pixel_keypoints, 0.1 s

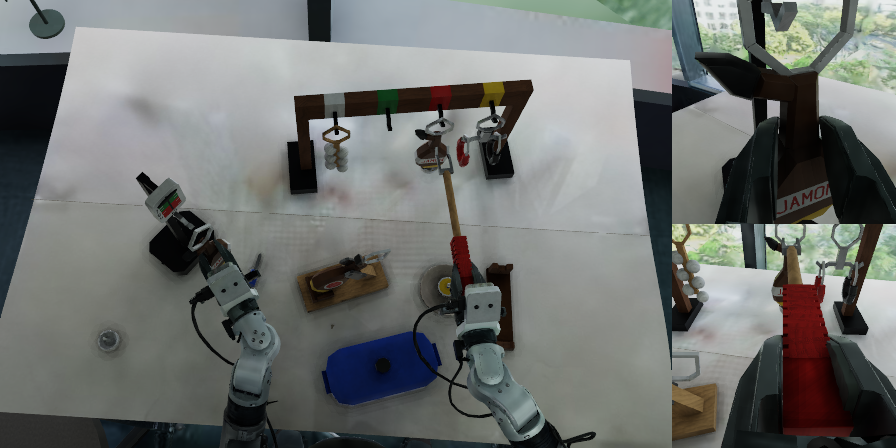R 202 72 973, -9 -84 53, 100 -9 1, 22. L -205 42 999, -51 -80 31, 86 -48 18, 23. Camera 1132, 1 -37 -93

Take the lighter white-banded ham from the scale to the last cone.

R643675500621569500633567500 L413634499385535498372546501
